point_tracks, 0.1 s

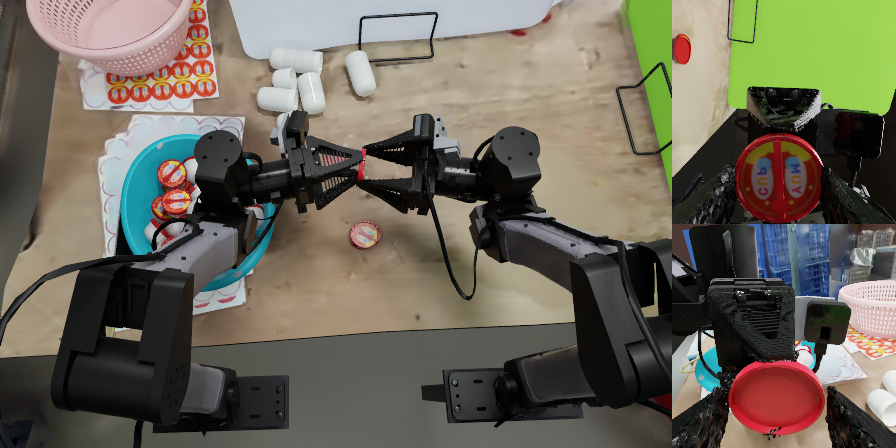R 46 -79 673, -99 -12 7, 13 -90 42, 56. L 25 -79 674, 98 -18 8, -1 -45 -89, 48. Camera 815, -1 -33 -94
0: (454.9, 176.9, 0.665)
1: (365.9, 190.8, 0.657)
2: (371.6, 145.1, 0.689)
10: (269.4, 182.2, 0.665)
11: (354.5, 153.4, 0.643)
12: (353.5, 180.4, 0.704)

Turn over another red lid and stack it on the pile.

0: (457.7, 178.4, 0.666)
1: (368.7, 194.0, 0.657)
2: (374.6, 145.7, 0.692)
10: (267.5, 182.0, 0.664)
11: (352.7, 155.6, 0.648)
12: (351.9, 178.1, 0.698)
